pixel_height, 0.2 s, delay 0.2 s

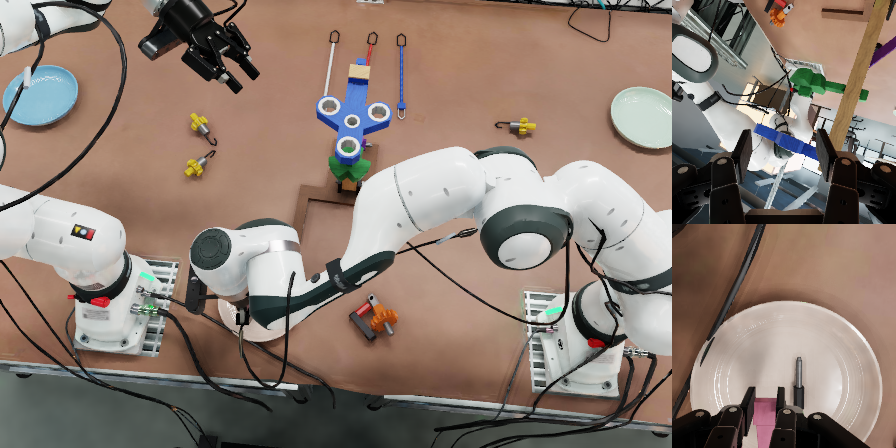R -173 1086 272, 3 100 1, 1 -1 100, 22. L -154 726 589, 67 48 -56, 42 38 83, 56. Camera 1153, 1 92 39, 100 -1 0

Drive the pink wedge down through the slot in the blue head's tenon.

R251302065499500500478 L245081427500500500499
